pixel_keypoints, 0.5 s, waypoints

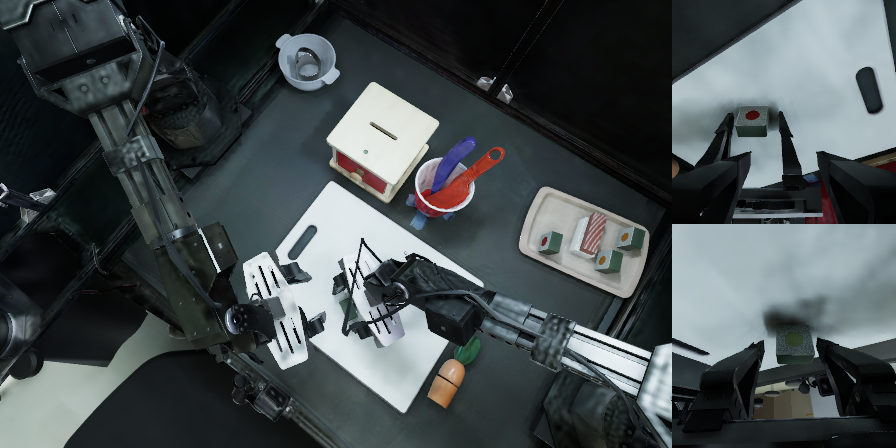R 17 152 656, -34 36 87, 41 89 -21, 58. L -37 116 573, 36 6 93, -41 -89 21, 51. Camera 703, -2 -24 -97

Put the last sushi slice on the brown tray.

R540609507510621497514636515 L437628500467577501487643499
